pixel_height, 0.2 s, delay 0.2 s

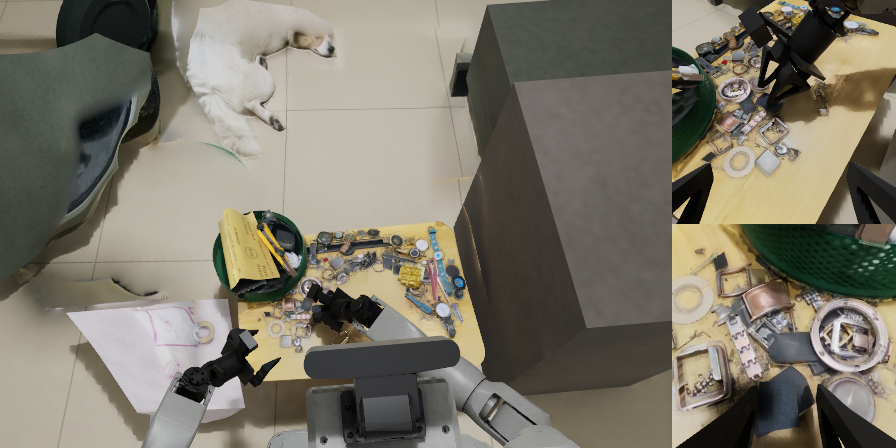R -67 1473 479, -60 74 29, 42 -1 91, 40. L -193 1341 340, 66 52 54, 63 0 -78, 89. Camera 1504, -1 89 45, 100 1 0

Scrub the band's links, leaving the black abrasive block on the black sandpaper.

R331307095506510513550 L265347163500500500501
